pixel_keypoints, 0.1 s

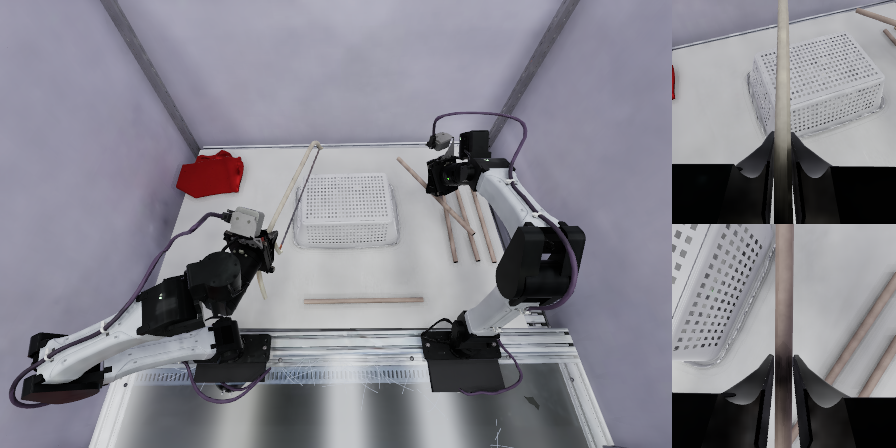R 285 -108 870, -31 -11 94, 88 -40 25, 14. L -138 20 623, 31 -72 63, 95 26 -17, 10. Camera 860, -2 -51 -86

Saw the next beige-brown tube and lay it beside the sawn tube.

R611440473577445471581440469 L408583500441516502432512499
